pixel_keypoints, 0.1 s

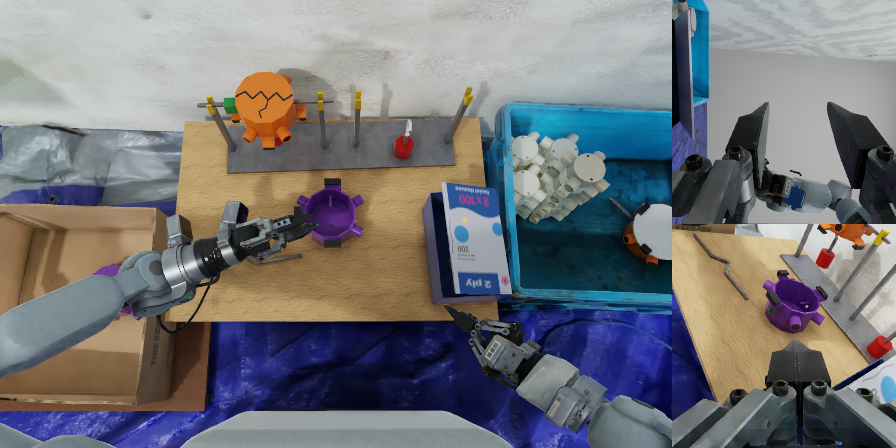R 188 141 782, -64 -46 61, 48 -87 -15, 0. L -45 -3 771, 94 -33 -9, -21 -34 -92, 38. Camera 1184, -2 -28 -96

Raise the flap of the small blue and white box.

R676718550618643539626631542 L406533500468489503477505497
